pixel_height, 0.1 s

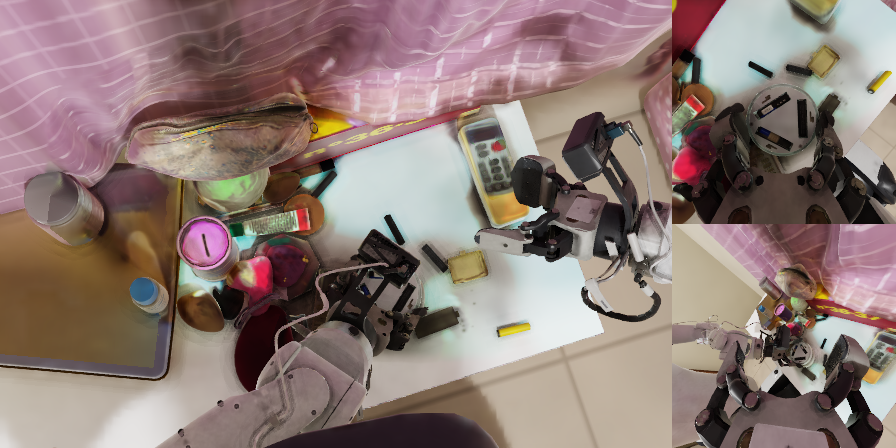R 163 1007 235, -91 29 30, 41 59 69, 115. L 64 1243 177, 37 74 56, 83 0 -56, 89. Camera 1288, 0 98 21, 100 0 0

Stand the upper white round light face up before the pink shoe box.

R492204281500500500501 L387290051500500498460
